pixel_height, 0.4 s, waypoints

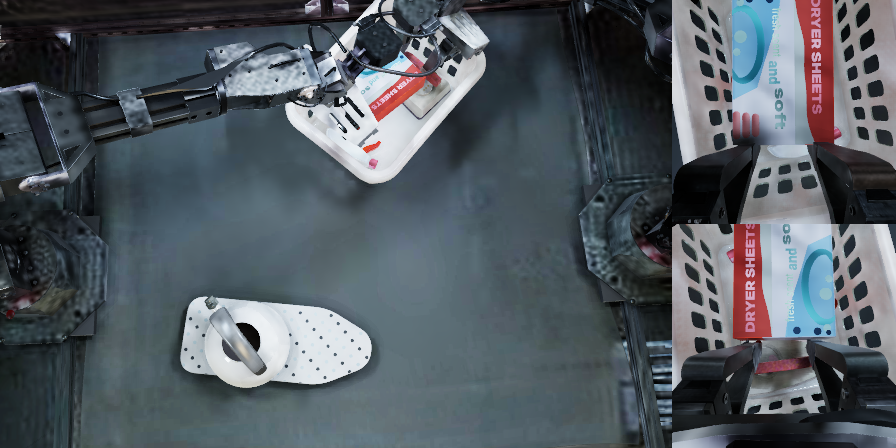R 106 830 460, -41 85 -33, -63 0 77, 38. L 6 824 376, 25 94 23, 64 1 -77, 38. Camera 927, -1 97 24, 100 1 0

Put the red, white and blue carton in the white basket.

R405072087497498502499 L348109102502499497499
